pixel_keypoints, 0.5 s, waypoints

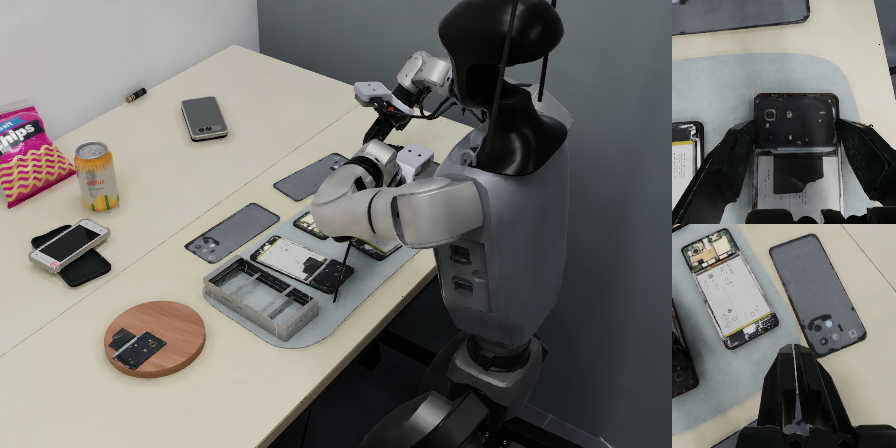R 57 -140 1573, -58 77 26, -40 -55 74, 2. L 133 -25 1495, 41 37 84, 74 40 -54, 66. Camera 910, 0 -79 -61

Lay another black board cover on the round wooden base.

R571306500533389501530382499 L526419450567468463525448454
